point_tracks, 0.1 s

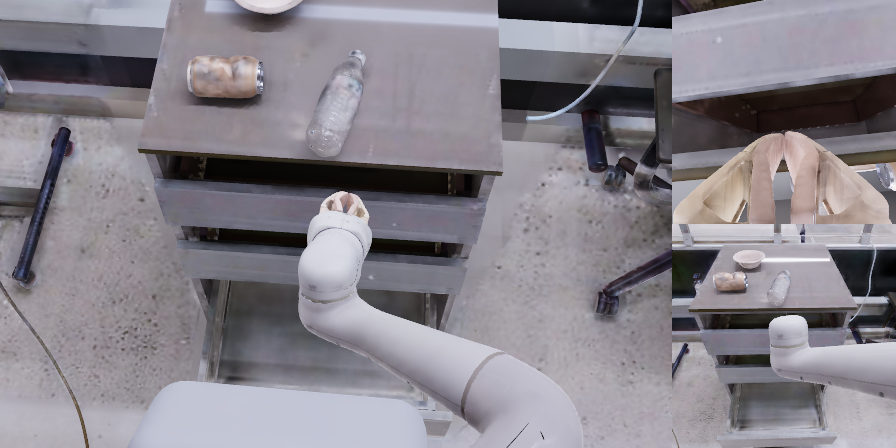R 18 -39 1329, 10 -47 88, -98 -21 0, 0. Camera 1121, 0 -48 -88
0: (339.5, 236.0, 1.224)
1: (352.9, 201.7, 1.329)
2: (340.9, 199.1, 1.329)

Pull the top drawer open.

0: (334.6, 233.5, 1.256)
1: (345.7, 197.1, 1.359)
2: (333.7, 196.0, 1.359)
